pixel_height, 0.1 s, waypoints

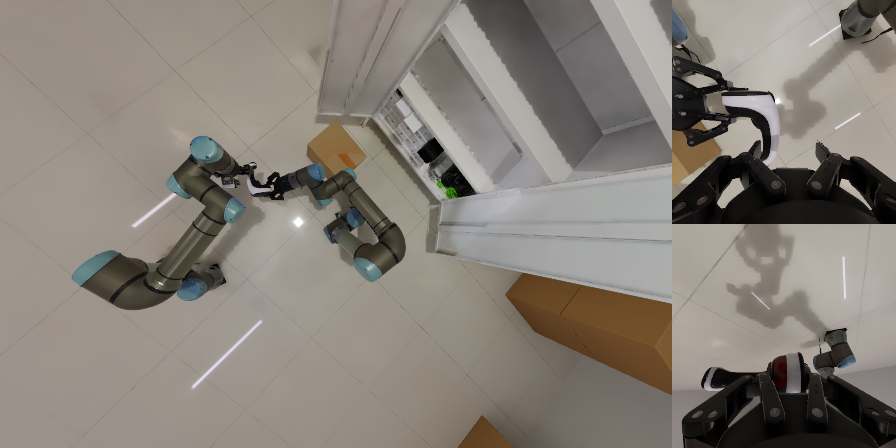R -164 982 159, -80 57 -21, 18 -10 -98, 47. L -269 922 217, 0 100 0, -99 0 -16, 88. Camera 1301, 19 98 0, 98 -19 0

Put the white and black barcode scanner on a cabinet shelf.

R267191318500499500460 L238175384500501500499
